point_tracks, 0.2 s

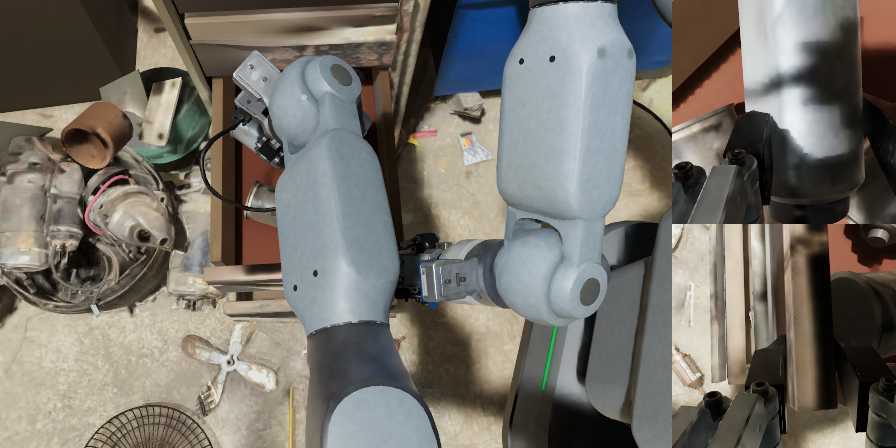R 73 62 773, -46 3 89, -5 -100 1, 25. L -98 -131 830, -26 -1 97, 61 -78 15, 40. Camera 1187, -1 -27 -96
0: (435.9, 269.4, 0.667)
1: (386.1, 280.8, 0.773)
2: (384.6, 250.6, 0.774)
10: (287.4, 129.5, 0.714)
11: (286.5, 127.4, 0.835)
12: (262.9, 156.1, 0.826)

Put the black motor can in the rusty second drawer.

0: (436.0, 269.3, 0.667)
1: (386.0, 279.0, 0.773)
2: (384.7, 252.4, 0.774)
10: (292.0, 141.9, 0.760)
11: (283.1, 147.6, 0.877)
12: (275.7, 156.6, 0.874)
